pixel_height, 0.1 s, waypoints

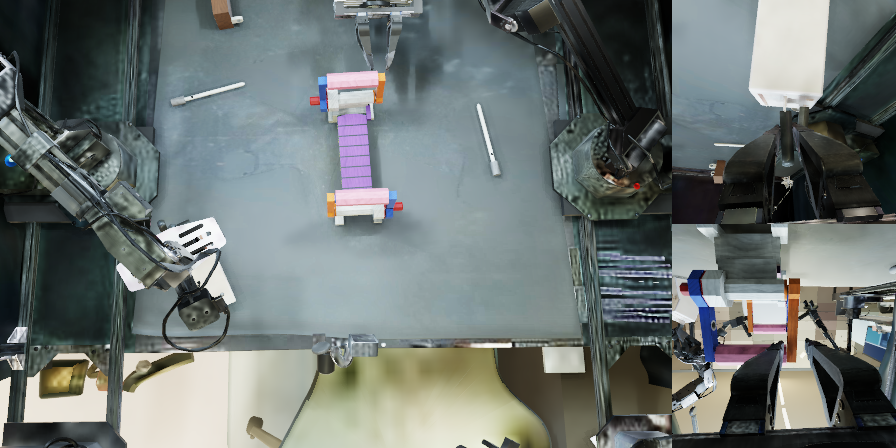R 68 915 457, 4 35 -94, 100 4 6, 21. L -254 877 139, -15 95 26, -88 -2 -47, 11. Camera 1039, -1 98 18, 100 1 0

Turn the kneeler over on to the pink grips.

R379064124500500500501 L180241162501502500489
